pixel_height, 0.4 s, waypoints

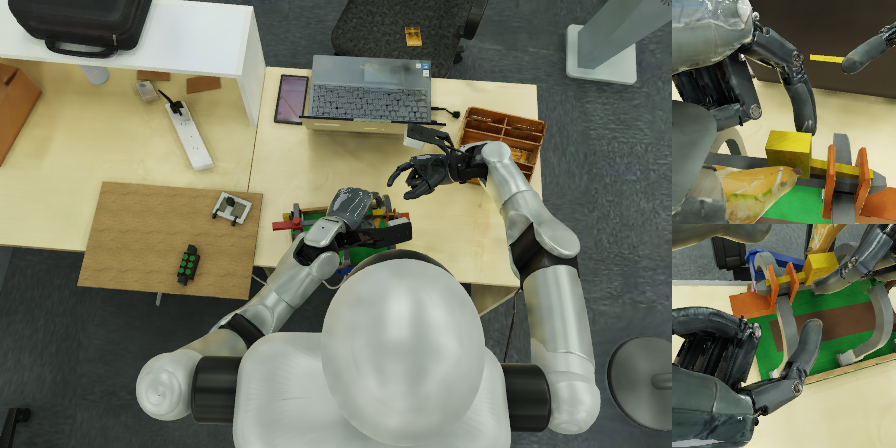R 143 1091 461, -72 21 -66, -45 58 68, 56, tips 24 99 131, 18 161 138, 2 107 74, -19 110 78, -39 109 74. L 98 1138 420, 46 89 9, -4 12 -99, 25, tips 55 -113 114, 57 -145 129, 28 -105 67, 7 -114 72, -12 -119 68. Camera 1323, 0 94 33, 100 0 0

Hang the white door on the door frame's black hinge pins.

R401189233500500500504t500502499i500498500 L358207226500500501506t500500500i500501500
